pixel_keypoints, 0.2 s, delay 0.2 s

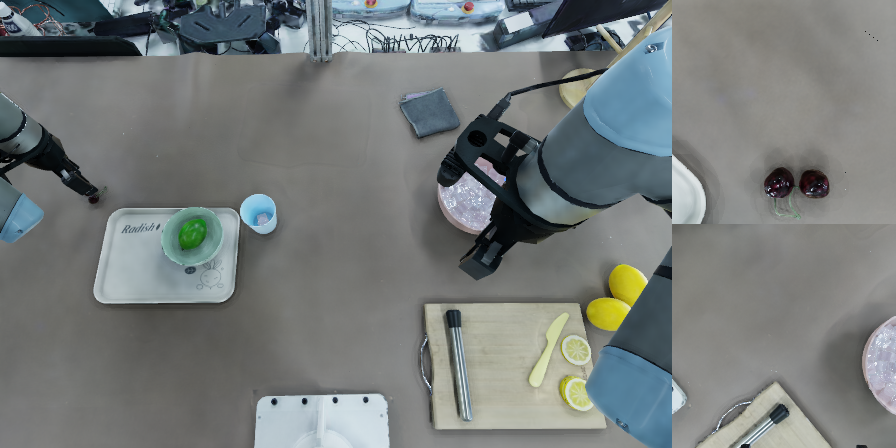R 198 25 498, 0 33 94, 63 -73 26, 71. L -572 -99 838, 0 33 94, -70 -67 24, 76. Camera 823, 0 -34 -94

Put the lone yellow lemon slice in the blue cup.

R683492570628570557659502552 L211394500239415500261455500
